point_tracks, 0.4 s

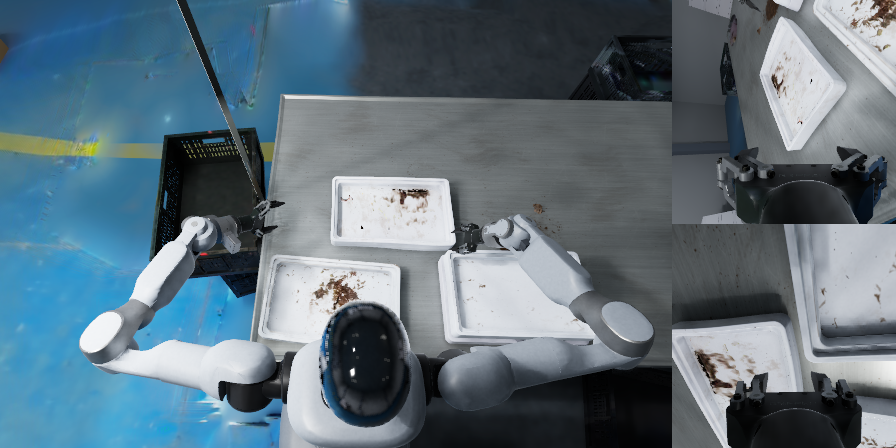R 404 59 1364, -35 14 93, -19 96 -21, 57. L -183 -30 1323, 71 -21 67, -32 75 58, 101. Camera 1377, 0 -45 -89
0: (475.8, 237.3, 1.253)
1: (453.8, 230.3, 1.372)
2: (451.0, 251.7, 1.356)
10: (250.8, 222.3, 1.243)
11: (277.2, 228.3, 1.358)
12: (285.9, 200.9, 1.288)

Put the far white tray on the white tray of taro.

0: (454.1, 234.2, 1.272)
1: (433.2, 228.9, 1.391)
2: (431.1, 250.2, 1.371)
10: (250.8, 222.3, 1.243)
11: (277.2, 228.4, 1.358)
12: (285.9, 200.8, 1.288)
